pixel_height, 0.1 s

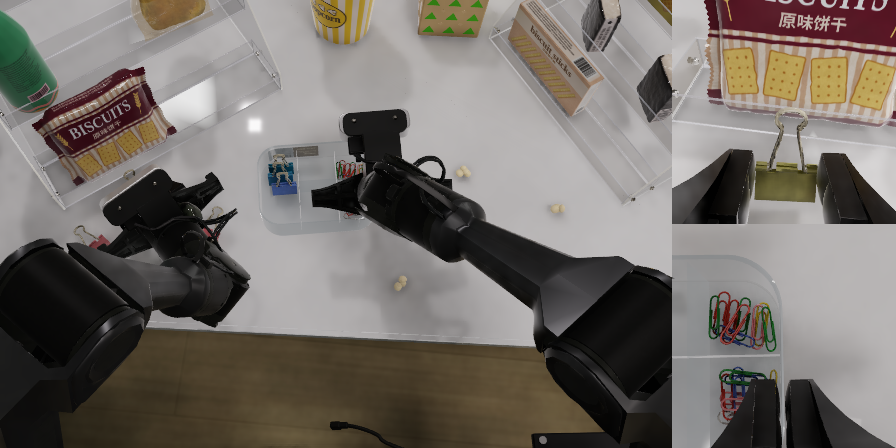R 50 806 354, -3 91 42, 100 -1 8, 2. L -243 813 356, -55 44 71, 79 0 61, 31. Camera 850, 0 93 36, 100 0 0

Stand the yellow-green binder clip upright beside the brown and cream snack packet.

R376193044500500500498 L137190035503498503497
